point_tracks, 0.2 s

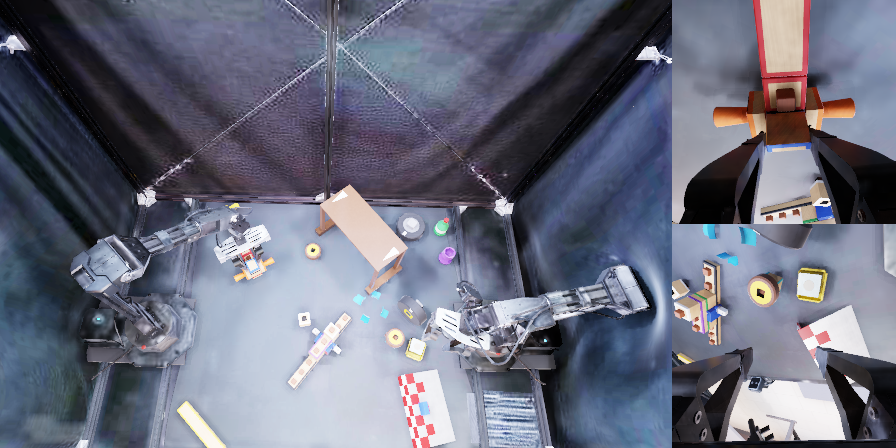R 246 292 1044, -44 47 77, 86 47 20, 57. L -247 116 1233, 10 61 79, 87 -44 23, 31. Camera 1245, 3 -42 -91
0: (468.4, 328.5, 0.952)
1: (422.8, 335.5, 1.036)
2: (448.0, 348.4, 1.052)
10: (240.2, 240.0, 1.138)
11: (259.5, 259.7, 1.239)
12: (243.6, 267.7, 1.227)

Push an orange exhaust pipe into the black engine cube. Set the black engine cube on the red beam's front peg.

0: (468.5, 328.5, 0.952)
1: (422.8, 335.4, 1.036)
2: (448.2, 348.5, 1.052)
10: (240.2, 240.6, 1.140)
11: (263.3, 258.2, 1.243)
12: (239.2, 270.4, 1.225)
